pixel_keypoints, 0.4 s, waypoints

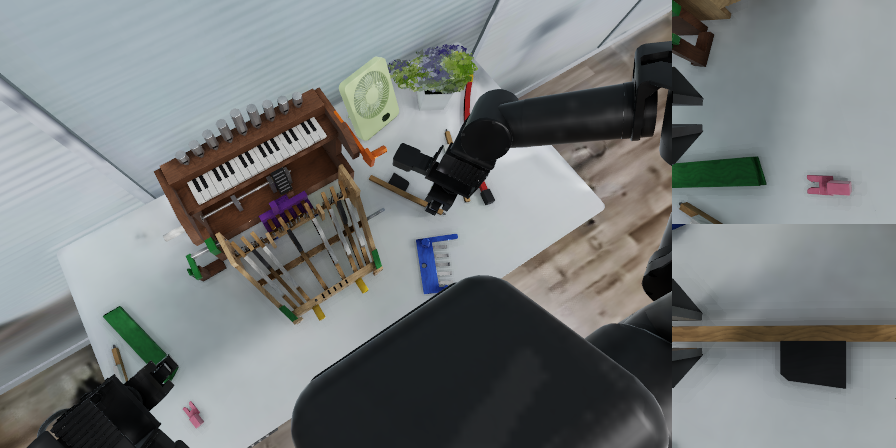R 235 -46 882, 0 30 95, 48 -84 27, 21. L -304 255 648, -7 -3 100, -75 66 -3, 15. Camera 848, 0 -31 -95

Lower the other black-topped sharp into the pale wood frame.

R610443509593482509599464506 L297765500324721500337705500
